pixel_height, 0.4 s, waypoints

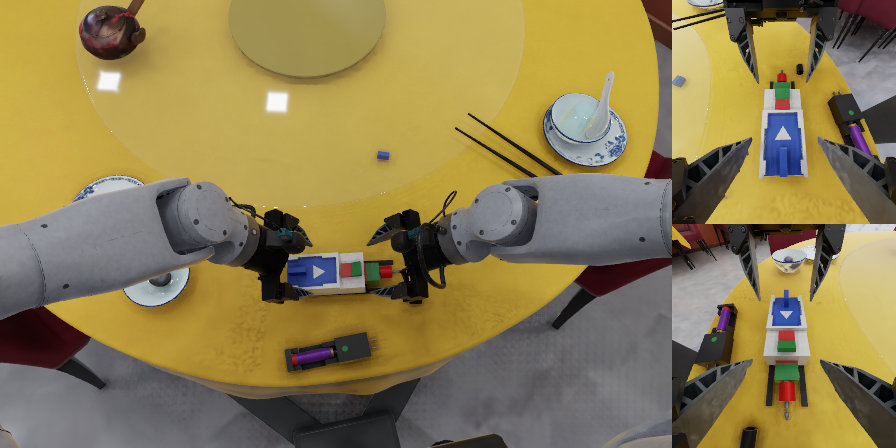R 64 793 247, -70 72 -2, -3 0 100, 81. L -50 784 241, 56 83 2, 3 0 -100, 81. Camera 856, 0 93 38, 100 0 0

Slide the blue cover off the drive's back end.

R372266067500499499501 L285268080500499510445
